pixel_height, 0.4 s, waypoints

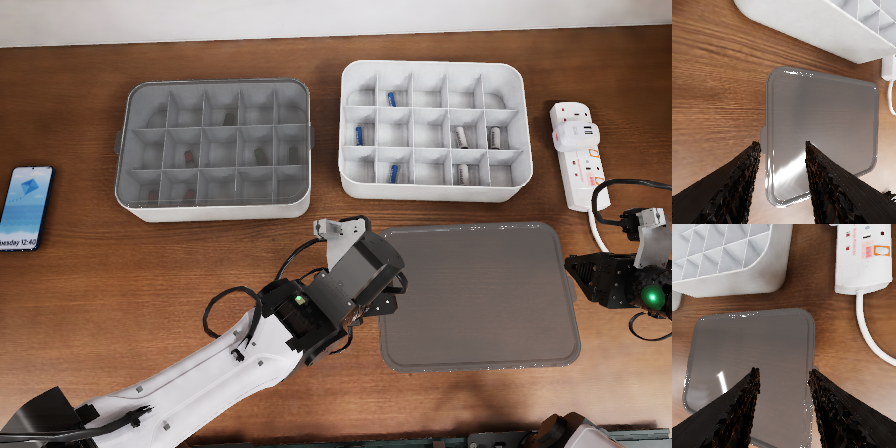R 349 699 203, -37 77 52, 92 38 10, 43. L 46 705 183, 36 83 42, 91 -41 3, 43. Camera 793, -1 93 36, 100 1 0

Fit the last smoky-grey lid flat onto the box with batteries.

R587284061491504501501 L374292060500498505501
